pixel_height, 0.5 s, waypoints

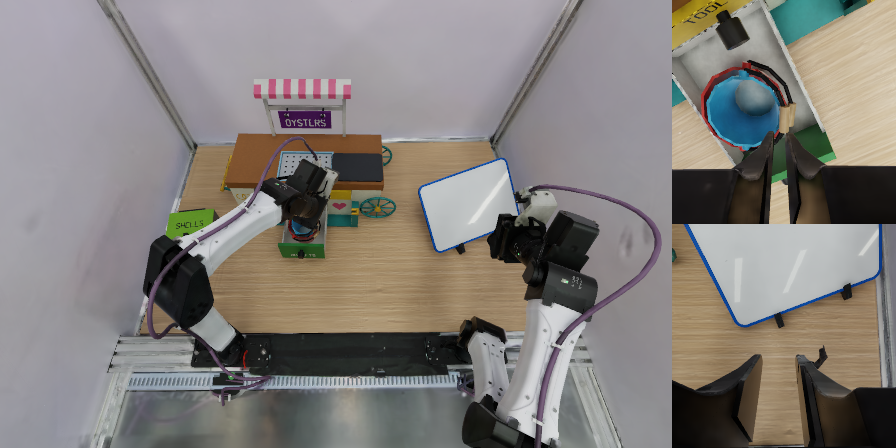R 361 629 326, 0 57 82, 100 -1 0, 31. L -80 727 437, 22 86 45, 87 3 -49, 8. Camera 863, -2 86 51, 100 2 0

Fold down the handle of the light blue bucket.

R499238234500500500501 L315221132499503497499
